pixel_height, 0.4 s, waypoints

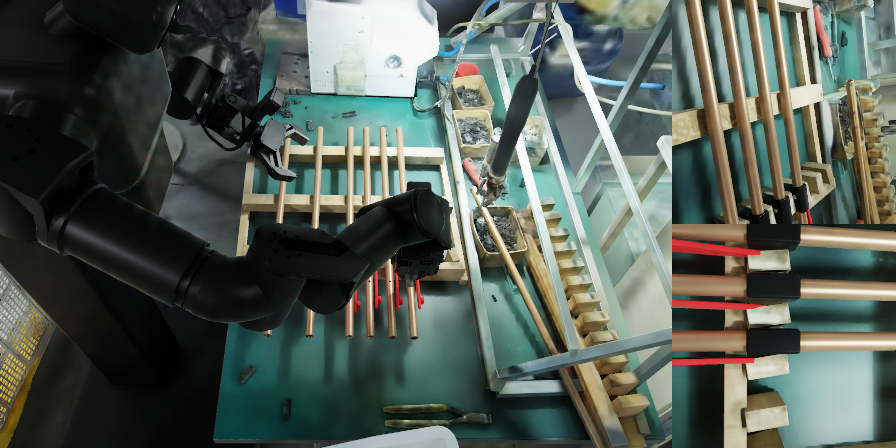R 149 929 573, 1 97 26, 100 0 -4, 13. L -71 893 838, 81 56 -17, -22 1 -98, 107. Camera 1039, 0 80 60, 100 0 0

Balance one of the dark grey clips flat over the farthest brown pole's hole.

R411271101500499500495
